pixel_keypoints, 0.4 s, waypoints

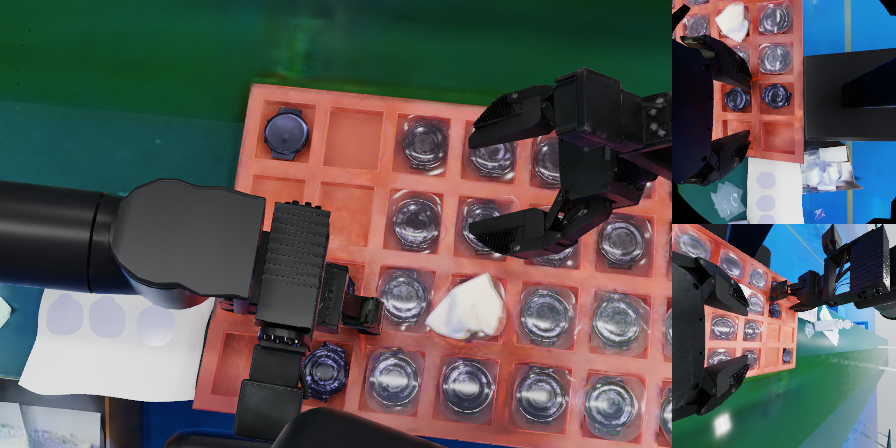R 123 -35 855, -72 15 68, 2 -97 25, 73. L -30 91 916, 1 23 97, -99 -16 5, 76. Camera 906, 0 -22 -98

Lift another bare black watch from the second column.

R804489461672593448668448448 L459608510421624509510646509
